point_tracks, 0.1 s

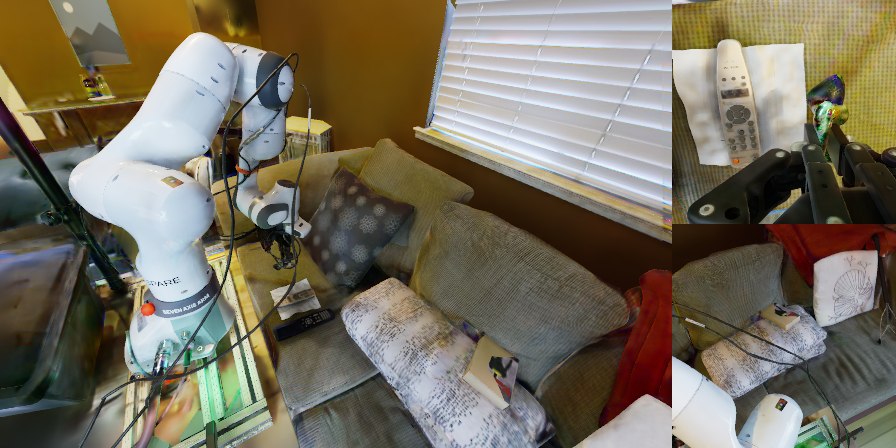R -202 147 1066, -13 81 57, -40 -57 72, 13. Camera 517, -1 -81 -59
0: (285.2, 237.6, 0.998)
1: (285.6, 264.3, 1.054)
2: (283.4, 258.7, 1.078)

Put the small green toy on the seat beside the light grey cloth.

0: (283.2, 235.5, 1.043)
1: (284.0, 259.9, 1.107)
2: (282.6, 256.6, 1.121)
